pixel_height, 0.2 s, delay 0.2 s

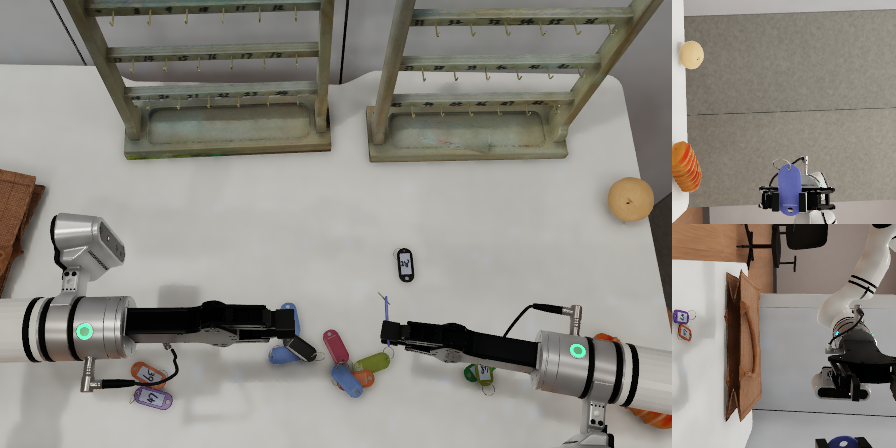R 84 626 127, -97 14 20, -15 -99 -2, 21. L -25 585 126, 100 1 2, 1 -100 0, 36. Camera 866, 4 93 36, 100 -4 0

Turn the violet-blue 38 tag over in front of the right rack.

R420314206503504480495 L261327284500500501501
